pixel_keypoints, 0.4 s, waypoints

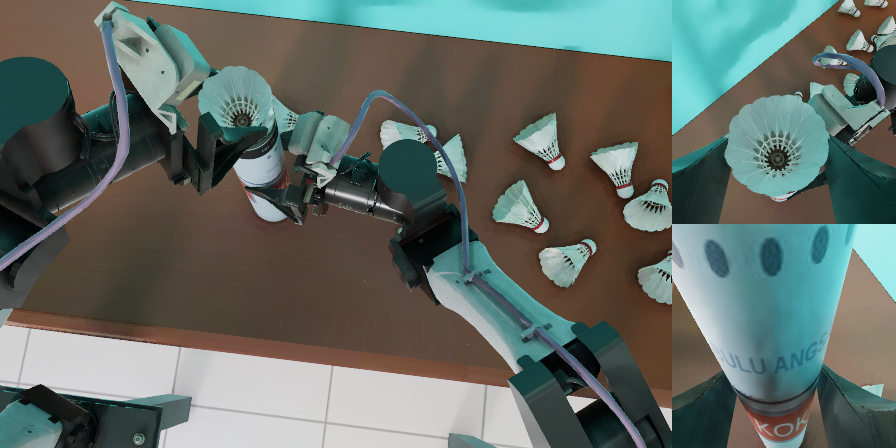R -87 -68 813, -95 -28 12, 30 -93 19, 57. L -91 -110 633, 79 -48 39, 58 79 -20, 64. Camera 961, 0 -20 -98

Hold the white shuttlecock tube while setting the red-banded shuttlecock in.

R524456500417455500436371499 L284421506426379503379281500
